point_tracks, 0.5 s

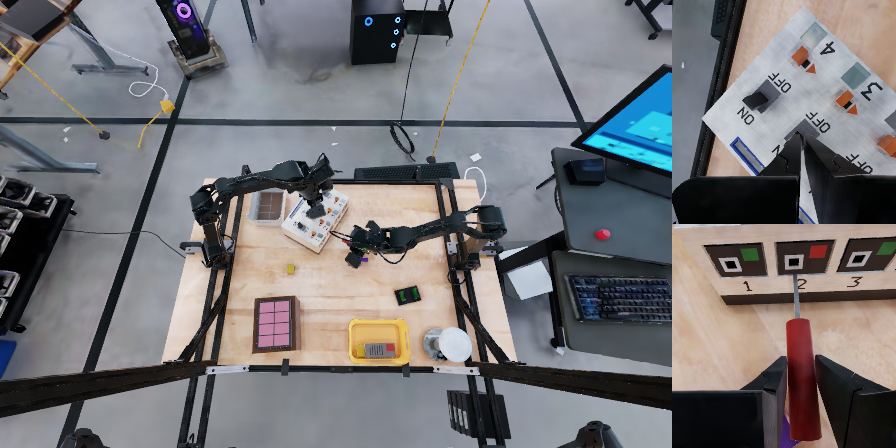R 57 73 1043, -56 1 83, 50 -79 35, 18. L -66 -96 1017, 23 16 96, 27 94 -22, 0. Camera 1054, 0 -40 -91
0: (372.2, 245.0, 0.943)
1: (348.6, 247.5, 1.036)
2: (353.5, 239.3, 1.049)
10: (307.2, 188.9, 0.902)
11: (318.8, 200.5, 1.015)
12: (317.4, 195.5, 1.019)

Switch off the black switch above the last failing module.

0: (372.2, 245.0, 0.943)
1: (349.5, 246.0, 1.038)
2: (352.6, 240.7, 1.047)
10: (289.9, 196.7, 0.894)
11: (303.5, 207.5, 1.007)
12: (302.1, 202.4, 1.011)
